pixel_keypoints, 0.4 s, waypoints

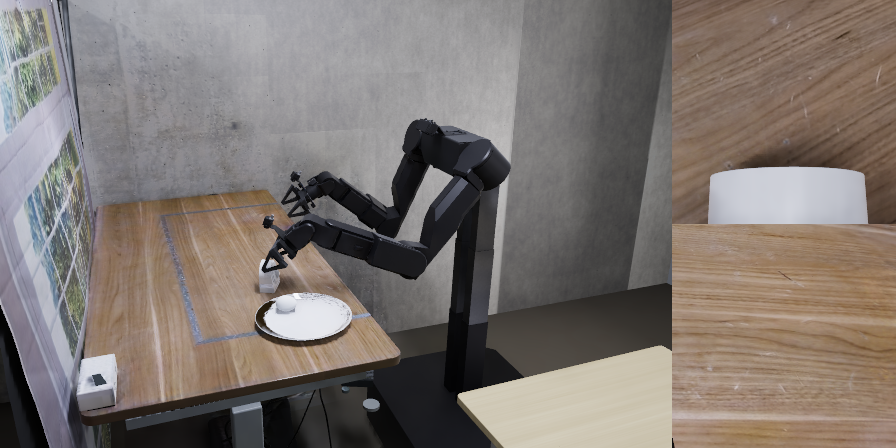R -174 -58 2137, -83 56 3, -29 -48 83, 99. L -197 112 1757, -71 62 32, 12 -34 93, 99. Base. Camera 792, 0 -94 -34

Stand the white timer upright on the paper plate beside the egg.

L461527504436553501428575506 B500500500
